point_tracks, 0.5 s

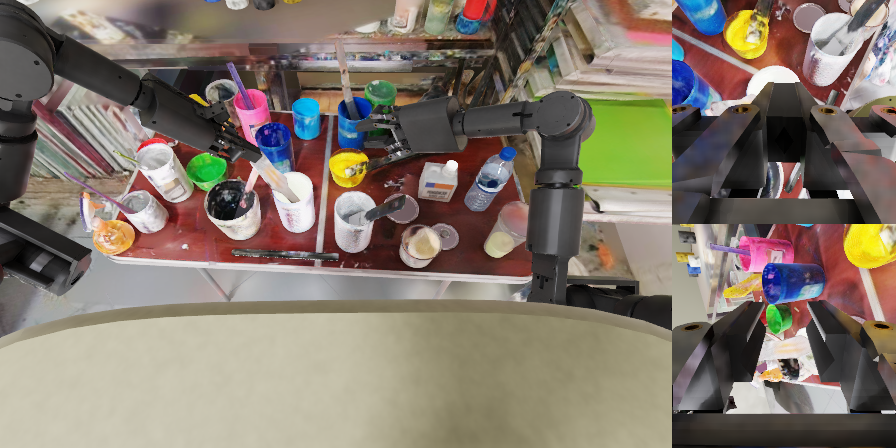R 67 -190 676, -68 -12 72, 47 68 56, 28. L -162 -137 617, 53 20 82, 41 79 -46, 0. Base. Head 0 60. Camera 785, -1 -50 -87
0: (416.6, 129.0, 0.589)
1: (362.7, 124.5, 0.662)
2: (372.2, 143.5, 0.689)
10: (196.4, 124.4, 0.518)
11: (253.4, 156.4, 0.612)
12: (250.3, 149.3, 0.621)
base: (0.000, 0.000, 0.000)
head: (0.000, 1.051)

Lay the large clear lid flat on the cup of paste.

0: (416.6, 129.1, 0.589)
1: (362.8, 124.6, 0.663)
2: (372.2, 143.5, 0.689)
base: (0.016, -0.015, -0.049)
head: (0.000, 1.050)
